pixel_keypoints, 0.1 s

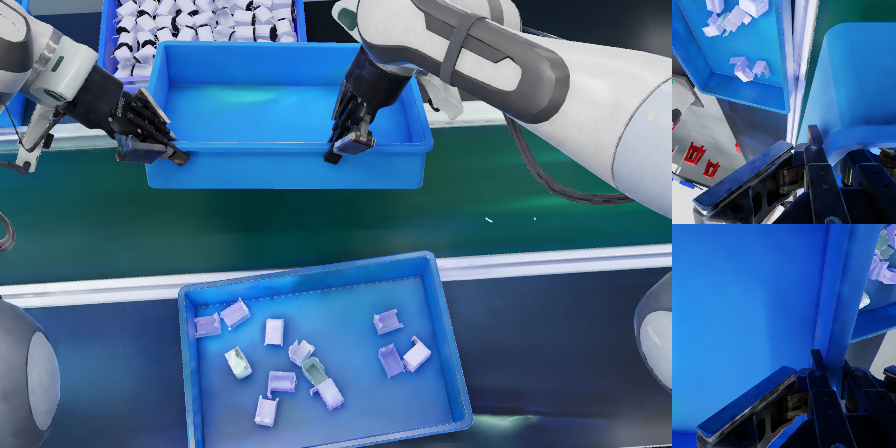R -4 -101 932, -43 64 64, 8 73 -68, 12. L -217 -97 919, 67 47 57, -9 -72 69, 11. Camera 1081, 0 -44 -90

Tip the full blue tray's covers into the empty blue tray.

R528314553489386552490401564 L280351569349405567348419579
